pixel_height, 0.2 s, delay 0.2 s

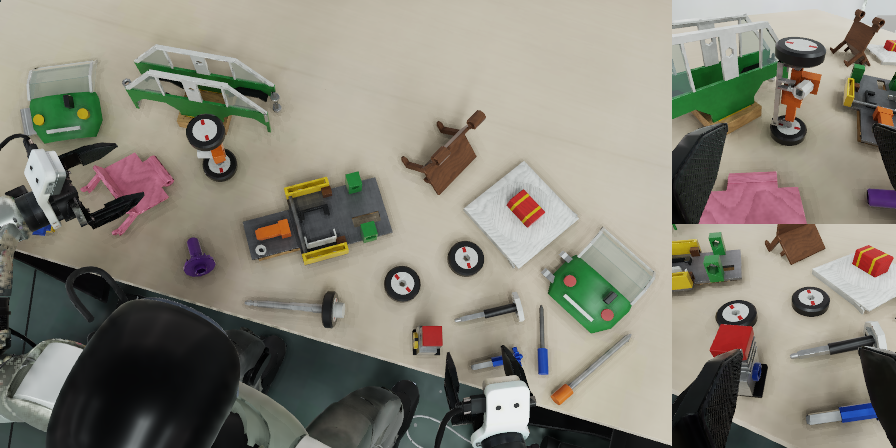R 176 839 87, -12 36 92, 99 1 13, 66. L -284 804 326, 84 16 51, 53 -9 -84, 82. Camera 928, 0 95 30, 100 0 0

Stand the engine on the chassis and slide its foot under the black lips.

R449368073506507499494
